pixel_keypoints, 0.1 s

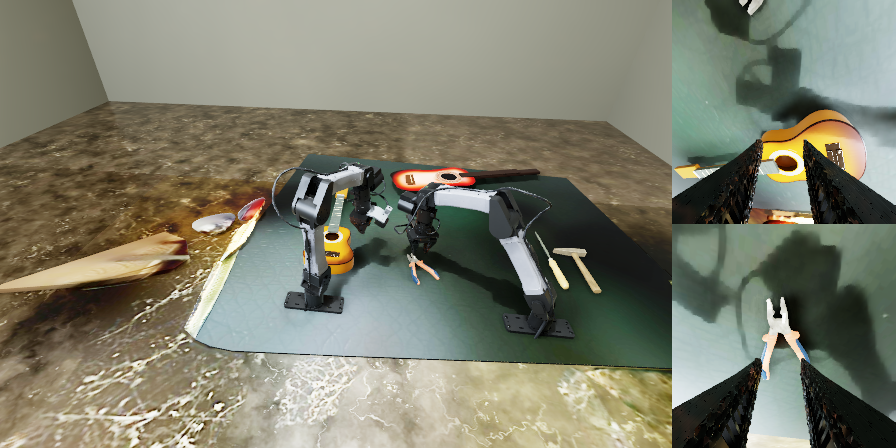R 311 100 1314, 0 82 57, 98 -11 15, 43. L 106 12 1317, 10 73 67, -46 64 -62, 44. Camera 914, 0 -82 -57

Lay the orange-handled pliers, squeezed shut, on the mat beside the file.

R588500497575542496594538497 L524469496521514494529499495
